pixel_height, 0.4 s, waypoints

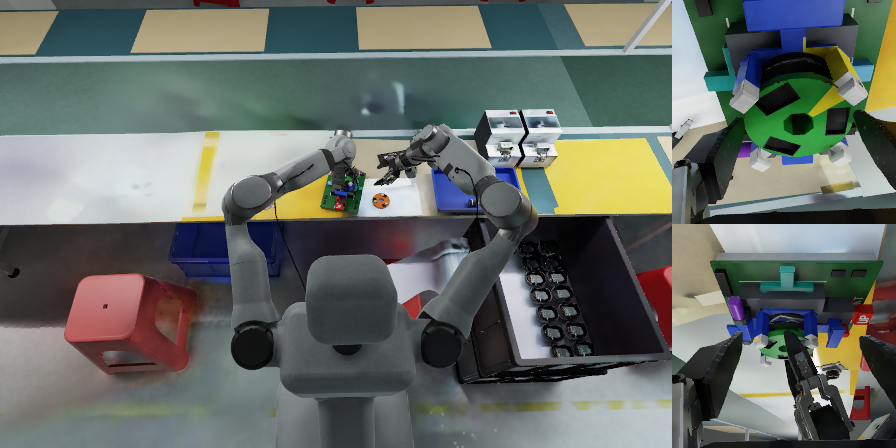R 148 1106 796, -59 79 13, -21 1 -98, 77. L 30 1159 829, 7 93 36, -98 0 20, 70. Camera 1257, 0 88 47, 100 0 0

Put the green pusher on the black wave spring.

R376176151500500500499 L344179088500500500484
